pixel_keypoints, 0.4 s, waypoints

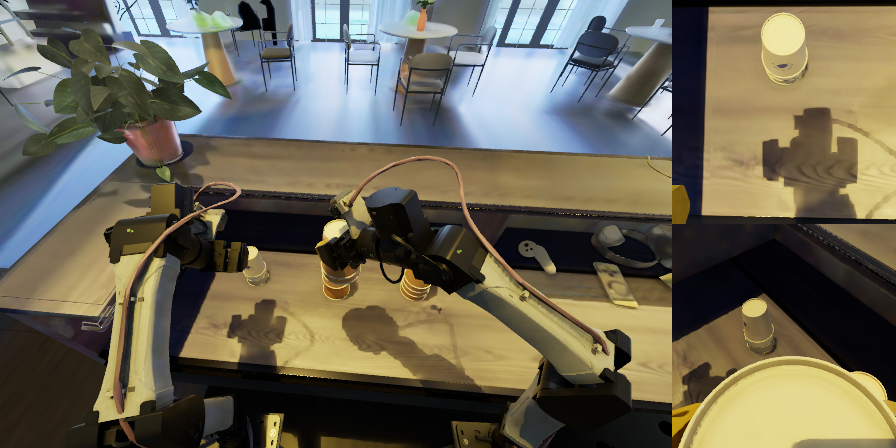R -1 25 563, -65 -9 75, 67 -54 51, 68. L -267 79 620, 1 25 97, 100 3 -1, 94. Camera 811, 1 -69 -73

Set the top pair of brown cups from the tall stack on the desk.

R510607700465599677488566659
